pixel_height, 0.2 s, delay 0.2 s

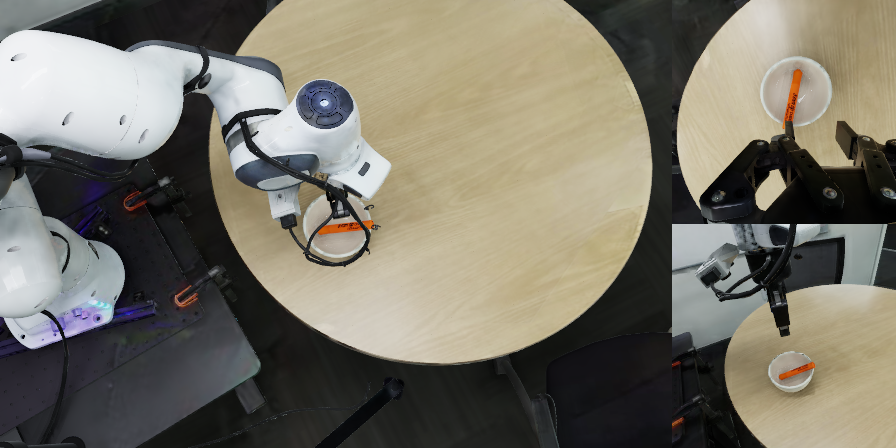R -1 1104 389, 4 100 0, -18 0 98, 49. Camera 1316, 0 96 29, 100 0 0

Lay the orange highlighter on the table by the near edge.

R342209158500515502494
